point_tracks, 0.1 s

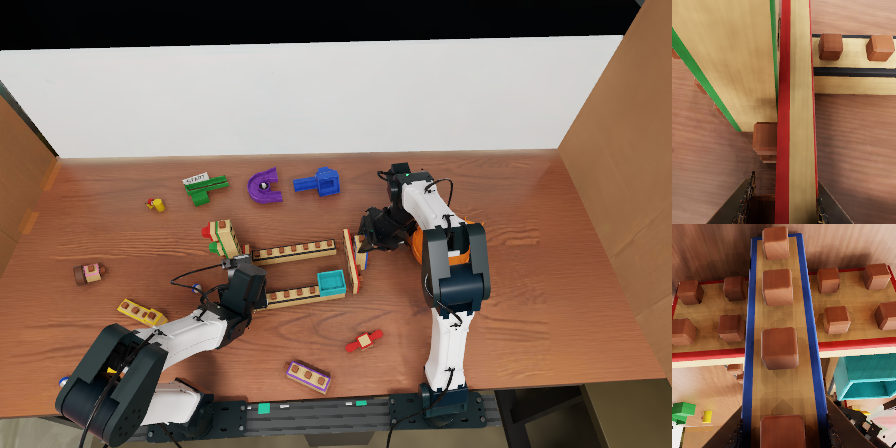R 63 50 1001, -56 52 64, 14 82 -55, 32. L -219 151 1000, -11 -20 97, 99 -14 9, 27. Camera 964, 0 -56 -83
0: (393.5, 218.3, 0.925)
1: (359.8, 235.5, 1.015)
2: (363.6, 253.4, 0.987)
10: (241.1, 304.8, 0.883)
11: (256.3, 284.2, 1.002)
12: (237.0, 287.0, 0.998)

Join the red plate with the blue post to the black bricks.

0: (389.5, 220.9, 0.921)
1: (356.8, 244.1, 1.001)
2: (358.4, 251.0, 0.990)
10: (241.0, 304.8, 0.883)
11: (250.7, 285.0, 1.000)
12: (242.5, 286.2, 0.999)
